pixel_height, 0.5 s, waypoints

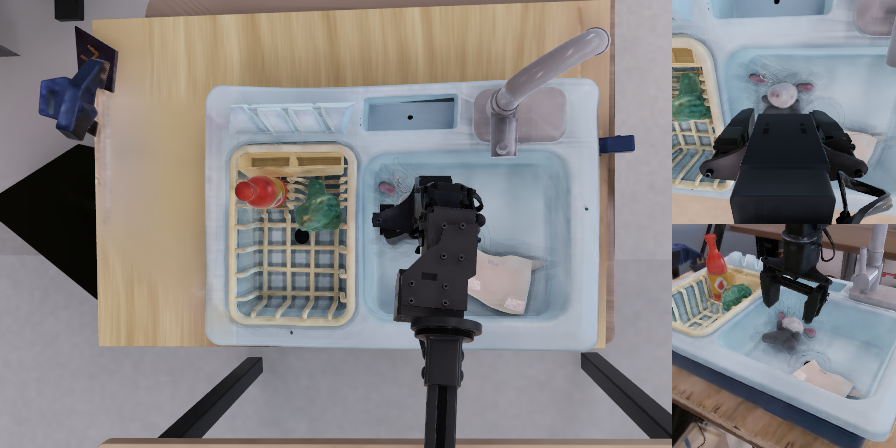R 3 668 -16, -11 99 0, 99 11 -1, 56. Camera 739, -12 99 -3, 99 12 0

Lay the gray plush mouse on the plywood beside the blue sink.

R419219031502501501500
